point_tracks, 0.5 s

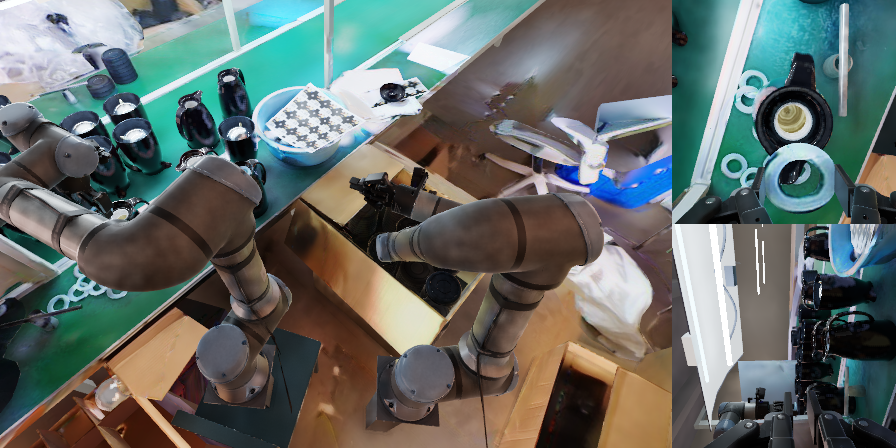R 50 -108 950, -90 -34 27, 3 57 82, 16. L -634 -35 960, -2 57 82, 93 32 -19, 60. Camera 1045, 2 -56 -83
0: (397.8, 197.9, 0.917)
1: (355.1, 178.8, 0.935)
2: (354.9, 187.9, 0.964)
10: (73.5, 181.4, 0.861)
11: (111.5, 215.7, 0.952)
12: (87.8, 206.5, 0.968)

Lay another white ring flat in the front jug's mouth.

0: (397.8, 197.9, 0.917)
1: (355.1, 178.8, 0.935)
2: (354.9, 187.9, 0.965)
10: (97.3, 180.4, 0.914)
11: (126.2, 214.0, 1.005)
12: (105.6, 205.5, 1.015)
